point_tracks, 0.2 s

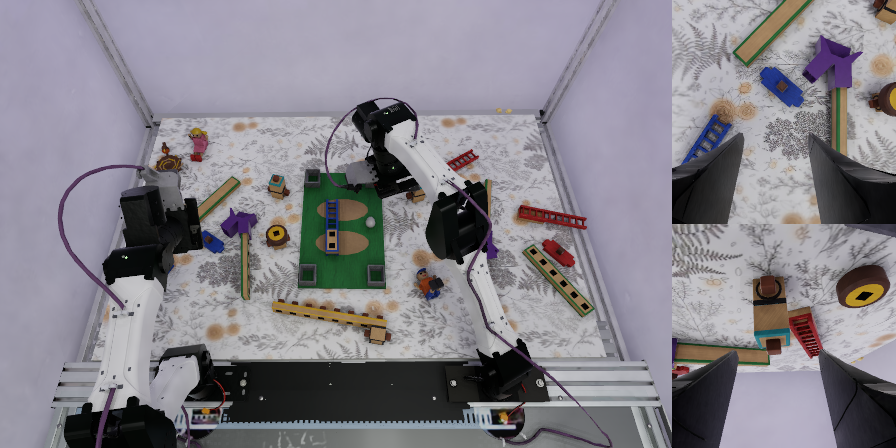R 178 -112 1052, 24 37 90, -26 -87 43, 63. L -314 16 893, -7 -33 94, 99 -9 5, 52. Camera 944, -1 -51 -86
0: (404.1, 152.7, 0.945)
1: (414.6, 192.4, 1.035)
2: (403.3, 164.4, 1.070)
10: (167.2, 254.5, 0.780)
11: (201.8, 230.1, 0.895)
12: (166.8, 233.3, 0.891)

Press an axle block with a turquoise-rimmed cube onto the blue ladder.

0: (406.8, 153.3, 0.955)
1: (418.2, 193.8, 1.041)
2: (405.3, 166.7, 1.081)
10: (167.1, 254.4, 0.780)
11: (201.9, 230.1, 0.895)
12: (166.8, 233.2, 0.892)
